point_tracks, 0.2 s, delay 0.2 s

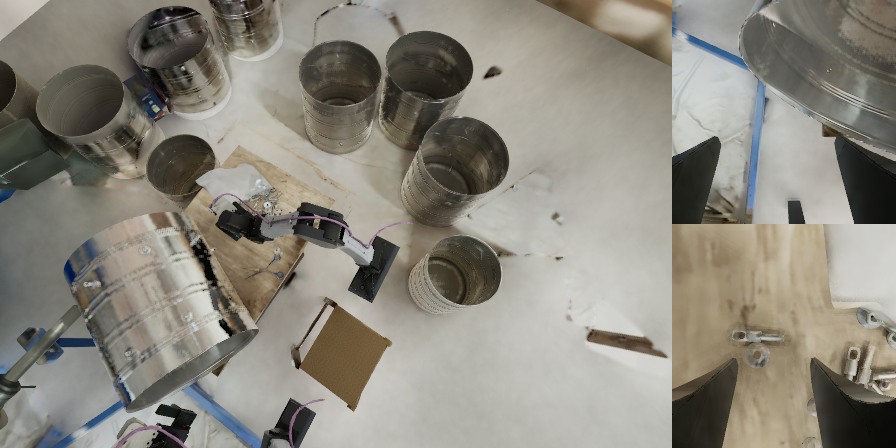R -367 -2 1362, -61 -24 75, 58 -78 22, 55. L -425 489 914, -72 -22 65, 49 -83 26, 87. Camera 1324, 0 -30 -95
0: (249.8, 231.7, 1.272)
1: (228.6, 231.5, 1.353)
2: (241.8, 215.3, 1.370)
10: (184.5, 455.2, 0.835)
11: (175.3, 403.5, 0.928)
12: (148.3, 446.0, 0.900)

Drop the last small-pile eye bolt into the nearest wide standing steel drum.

0: (246.3, 230.1, 1.255)
1: (223.6, 228.1, 1.333)
2: (237.9, 212.0, 1.350)
10: (184.5, 455.2, 0.835)
11: (175.3, 403.5, 0.928)
12: (148.3, 446.1, 0.900)
